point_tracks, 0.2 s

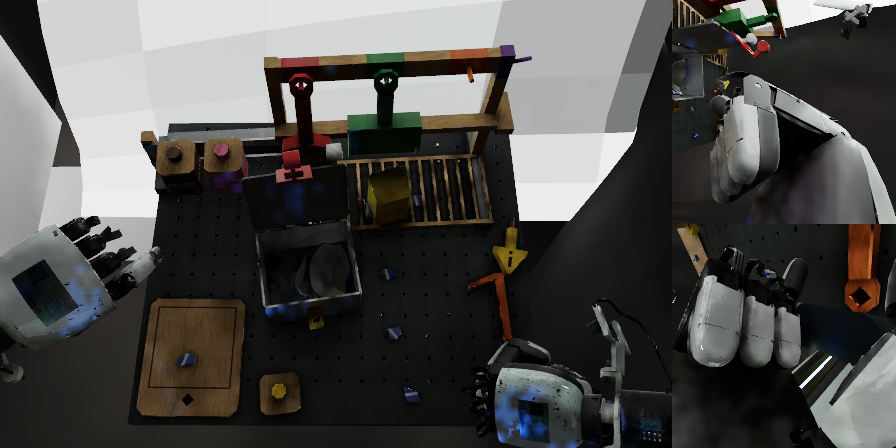R 220 183 800, 2 41 91, 100 -3 0, 63, tips 48 124 77, 53 37 82, 28 80 14, 41 79 -2, 54 79 -14. L -219 54 676, 50 26 82, 76 -58 -28, 61, tips 37 -118 76, 38 -31 80, 23 -73 15, 37 -72 0, 53 -72 -12. Camera 851, -2 -43 -90
0: (545.0, 352.2, 0.690)
1: (483.6, 376.1, 0.800)
2: (552.2, 373.9, 0.800)
3: (0.048, 0.124, 0.077)
4: (0.053, 0.037, 0.082)
5: (0.028, 0.080, 0.014)
6: (0.041, 0.079, -0.002)
7: (0.054, 0.079, -0.014)
10: (17.0, 250.1, 0.577)
11: (149.7, 254.4, 0.664)
12: (96.3, 298.7, 0.687)
13: (0.037, -0.118, 0.076)
14: (0.038, -0.031, 0.080)
15: (0.023, -0.073, 0.015)
16: (0.037, -0.072, 0.000)
17: (0.053, -0.072, -0.012)

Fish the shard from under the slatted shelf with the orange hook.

0: (545.1, 352.9, 0.691)
1: (483.3, 376.9, 0.801)
2: (553.2, 374.7, 0.800)
3: (0.048, 0.123, 0.077)
4: (0.054, 0.037, 0.082)
10: (17.2, 250.1, 0.577)
11: (151.7, 252.9, 0.664)
12: (94.7, 300.2, 0.688)
14: (0.038, -0.032, 0.080)
